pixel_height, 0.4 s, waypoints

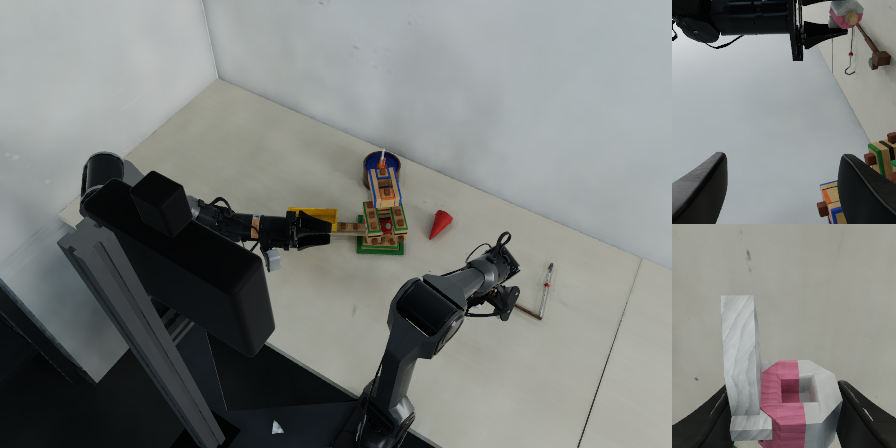R 253 1070 610, -20 96 21, -55 7 -83, 49. L -30 935 694, 100 7 -5, -5 96 27, 57. Camera 1176, -1 79 61, 100 1 0

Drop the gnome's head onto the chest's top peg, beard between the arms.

R429294142520447499457 L350204253480453483501
